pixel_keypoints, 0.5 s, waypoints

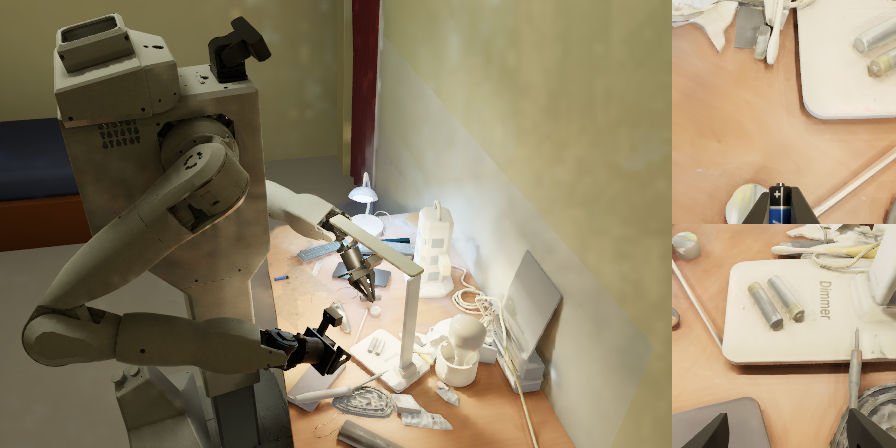R 8 303 1376, 62 18 76, 64 43 -63, 54. L 96 201 1593, 43 90 -6, -78 34 -53, 9. Camera 1141, 0 -83 -56

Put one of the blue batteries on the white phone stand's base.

R470688500493675502514704498 L532580452546646452552641447
